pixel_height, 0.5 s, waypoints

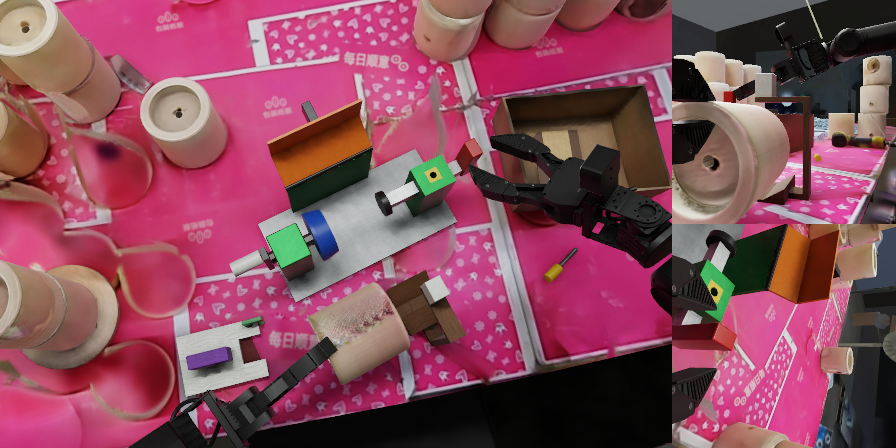R 239 832 321, -70 46 54, 62 1 79, 56. L -15 874 23, 77 1 63, -1 100 -1, 17. Camera 1021, 0 97 25, 100 0 0

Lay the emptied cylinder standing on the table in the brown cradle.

R485157189500500500499 L367326139503501499483
